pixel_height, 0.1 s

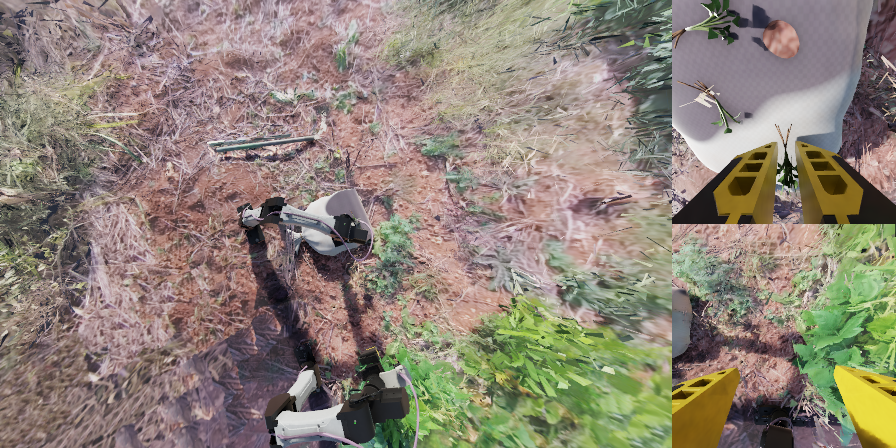R 144 904 -276, 37 90 22, 44 3 -90, 94. L 3 1115 199, -5 99 14, 33 15 -93, 17. Camera 1229, 0 98 21, 100 0 0

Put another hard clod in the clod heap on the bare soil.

R374349280501488496495 L336229186496502494483
